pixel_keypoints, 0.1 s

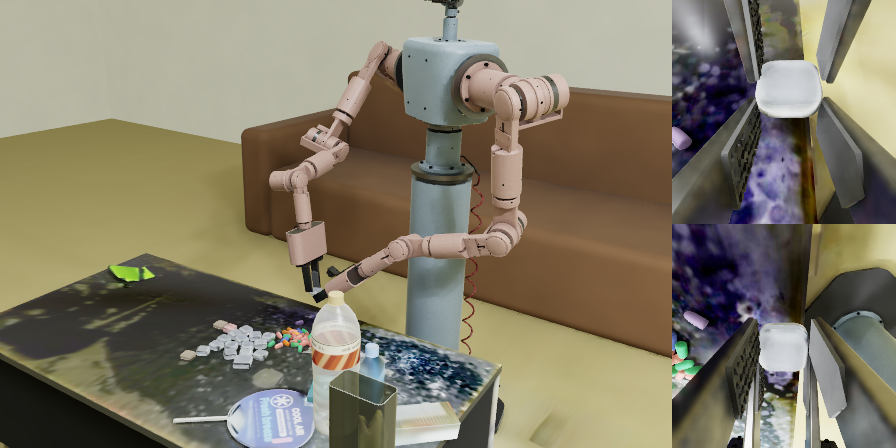R -71 187 2006, 11 97 22, 55 -25 80, 32. L -43 216 1995, -65 44 62, 55 -28 78, 34. Camera 943, 0 -94 -34

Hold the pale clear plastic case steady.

R468534504472595502481588499 L512583500490603498482610502
